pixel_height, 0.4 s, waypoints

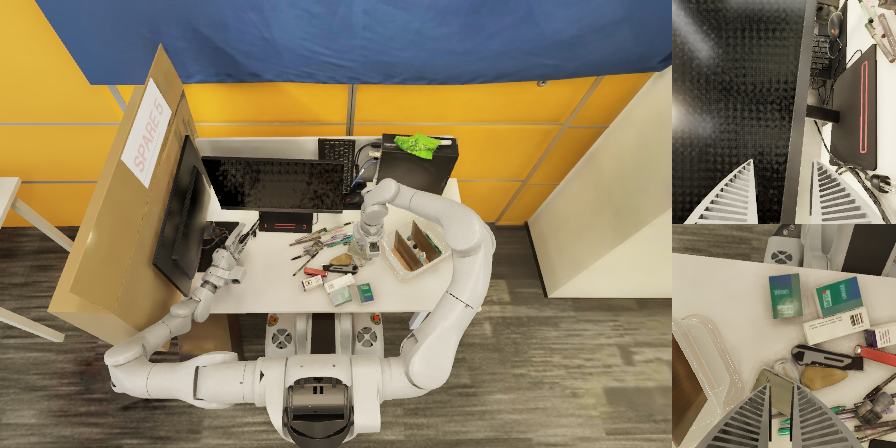R 119 1291 624, 0 100 5, -99 0 -11, 20. L -332 1325 714, 37 7 93, 14 98 -13, 53. Camera 1473, 1 87 49, 100 -1 0

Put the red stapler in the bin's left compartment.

R326257164502522499502 L245231148500500500501
